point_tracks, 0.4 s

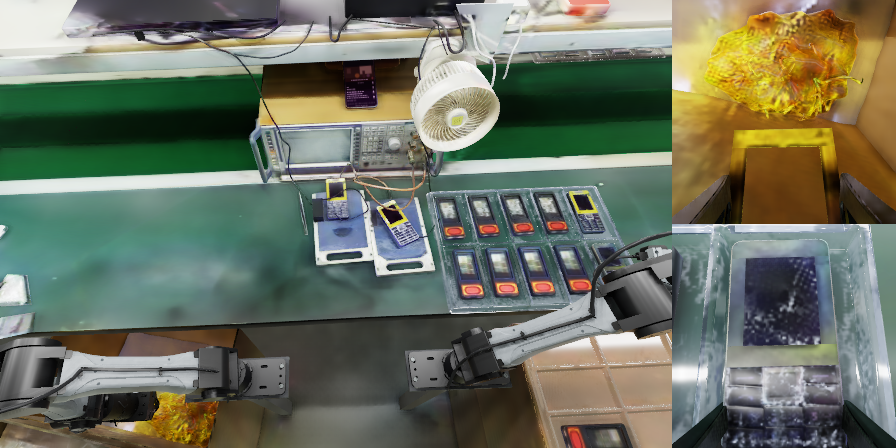R 662 132 859, -2 -16 99, 100 -4 1, 54. L -482 458 938, 2 44 90, 100 -5 0, 53. Camera 842, -2 -51 -86
0: (669.5, 300.0, 0.741)
1: (606.7, 282.0, 0.859)
2: (638.2, 280.5, 0.860)
10: (118.7, 405.6, 0.830)
11: (159.2, 404.9, 0.938)
12: (130.4, 406.4, 0.938)

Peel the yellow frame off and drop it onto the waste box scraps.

0: (667.4, 300.9, 0.747)
1: (613.8, 282.6, 0.865)
2: (627.7, 282.1, 0.866)
10: (122.4, 406.1, 0.845)
11: (161.0, 405.7, 0.953)
12: (133.3, 407.1, 0.952)
